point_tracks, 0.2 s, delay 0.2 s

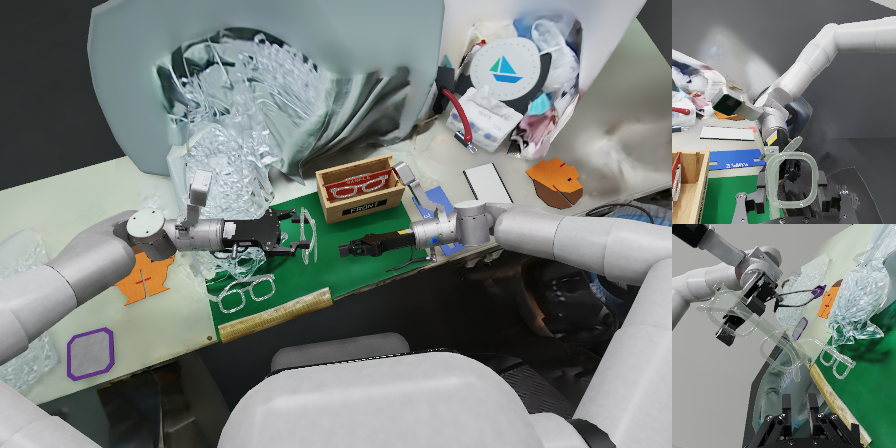R 20 51 726, -98 20 0, -4 -19 98, 15. L -62 14 655, 100 -3 4, 4 82 -58, 46. Camera 844, 0 -37 -93
0: (405.8, 237.6, 0.727)
1: (346.8, 252.1, 0.709)
2: (345.5, 247.6, 0.744)
10: (232.8, 233.8, 0.651)
11: (300.8, 247.6, 0.636)
12: (301.1, 216.9, 0.674)

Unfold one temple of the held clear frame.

0: (405.1, 245.8, 0.728)
1: (345.9, 257.4, 0.705)
2: (344.3, 253.4, 0.741)
10: (232.9, 239.7, 0.650)
11: (301.0, 236.7, 0.648)
12: (300.5, 228.0, 0.660)
